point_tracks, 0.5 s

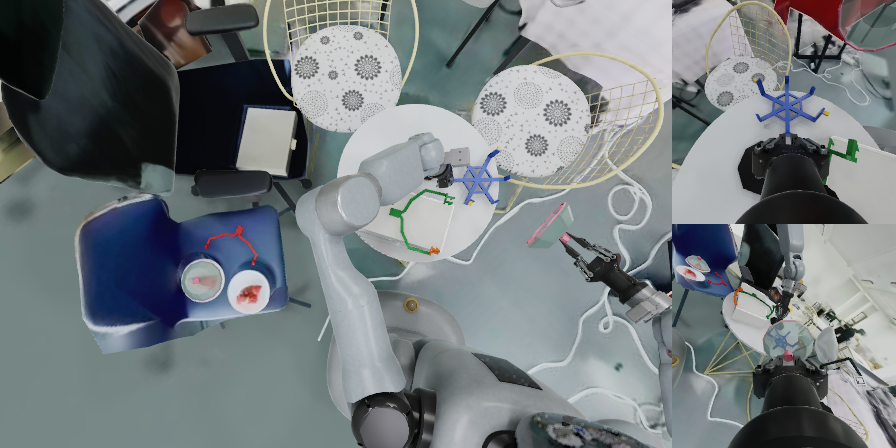R 594 38 944, -47 -66 59, 40 -75 -52, 24. L 354 -137 1122, 50 10 86, 2 99 -12, 12. Camera 1141, 0 -12 -99
0: (608.8, 273.0, 0.874)
1: (560.4, 244.8, 0.956)
2: (572.7, 232.4, 0.933)
10: (441.8, 170.5, 1.018)
11: (451.8, 184.3, 1.120)
12: (451.3, 174.0, 1.124)

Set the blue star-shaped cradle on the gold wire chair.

0: (608.8, 273.0, 0.874)
1: (563.6, 241.5, 0.950)
2: (569.3, 235.8, 0.939)
10: (440.0, 171.8, 1.033)
11: (449.8, 183.3, 1.135)
12: (449.5, 177.0, 1.138)
